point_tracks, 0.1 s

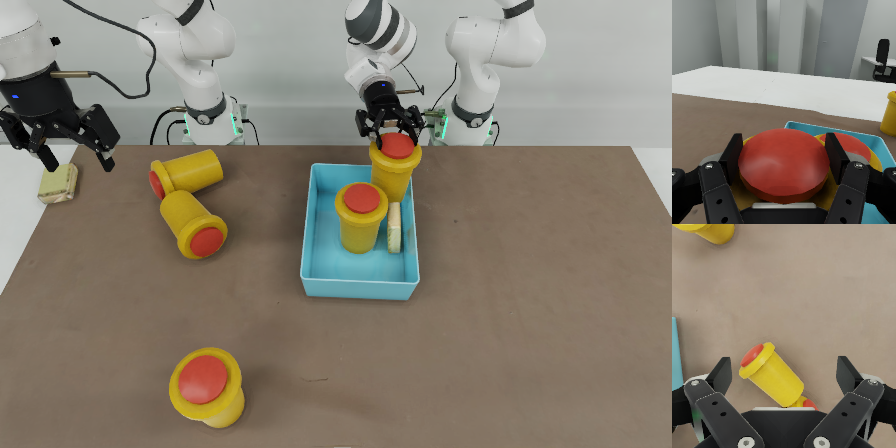R -390 -84 672, 5 69 72, -100 -1 8, 88. L 131 -169 924, 20 82 -53, -98 13 -17, 76. Camera 868, 1 -59 -81
0: (41.9, 99.0, 0.586)
1: (116.6, 169.3, 0.668)
2: (50.1, 169.0, 0.676)
10: (383.4, 105.8, 0.987)
11: (376.3, 146.6, 0.916)
12: (419.4, 142.3, 0.932)

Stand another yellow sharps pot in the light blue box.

10: (382.4, 117.7, 1.015)
11: (384.7, 157.4, 0.947)
12: (408.8, 154.7, 0.957)
